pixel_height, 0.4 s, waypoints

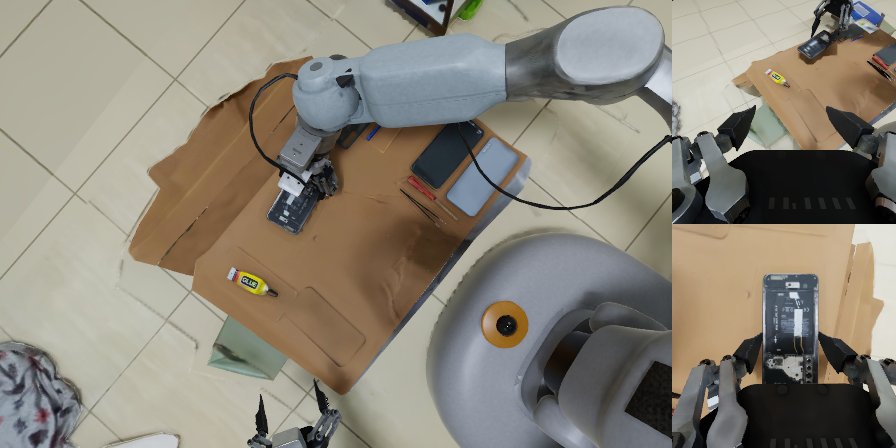R -70 929 122, -19 91 -36, -87 1 49, 74. L -83 804 -233, -23 68 69, 95 0 32, 92. Camera 966, 0 100 6, 100 0 0

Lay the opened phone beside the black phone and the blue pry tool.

R300191047499500501487 L287388162500500500500
